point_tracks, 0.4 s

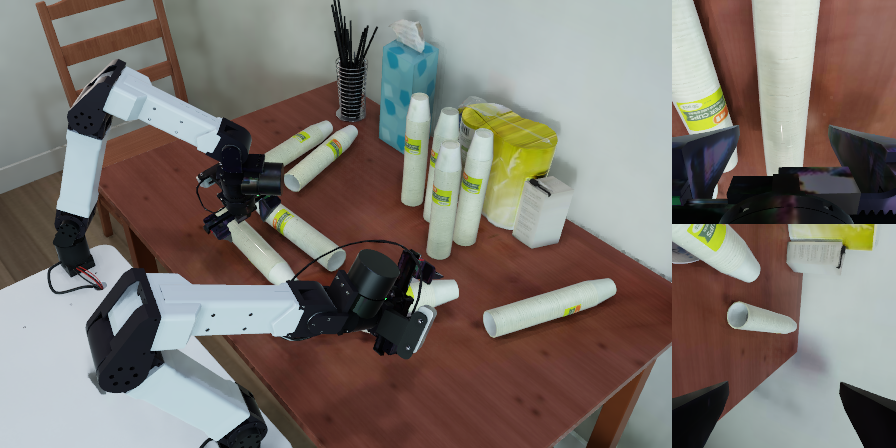R 143 116 1079, 71 -2 71, 31 -89 -34, 80. L -185 9 1419, 0 55 84, -79 52 -34, 79. Camera 988, 0 -77 -64
0: (375.9, 305.5, 0.994)
1: (415.7, 324.4, 1.096)
2: (438.5, 270.2, 1.062)
10: (239.8, 194.5, 1.319)
11: (226.2, 240.9, 1.402)
12: (266.1, 216.0, 1.436)

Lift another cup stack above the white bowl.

0: (375.9, 305.6, 0.994)
1: (415.7, 324.4, 1.096)
2: (438.5, 270.3, 1.062)
10: (242.9, 204.2, 1.342)
11: (229.2, 249.3, 1.426)
12: (268.8, 224.6, 1.459)
